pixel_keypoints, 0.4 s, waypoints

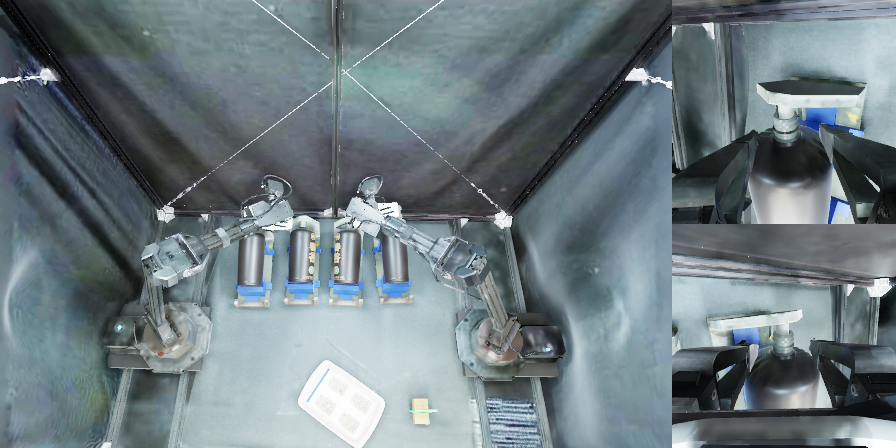R 173 2 1265, 55 18 81, 83 -20 -52, 48. L -250 9 1254, -51 19 84, 86 16 48, 47. Camera 1260, 1 -45 -89

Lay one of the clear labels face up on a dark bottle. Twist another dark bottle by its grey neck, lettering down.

R544479444534498453559493473 L433501436440516446414507457
